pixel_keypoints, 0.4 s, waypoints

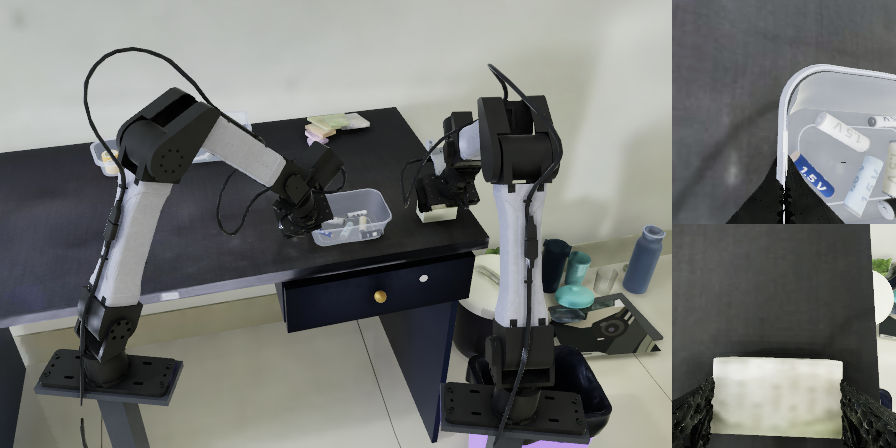R 213 -40 1377, -13 37 92, 97 -14 20, 74. L -55 2 1324, 8 28 96, 94 -34 3, 1. Camera 819, 0 -80 -60

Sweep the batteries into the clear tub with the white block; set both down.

R618434500575477499626466501 L465474500480497500465505500
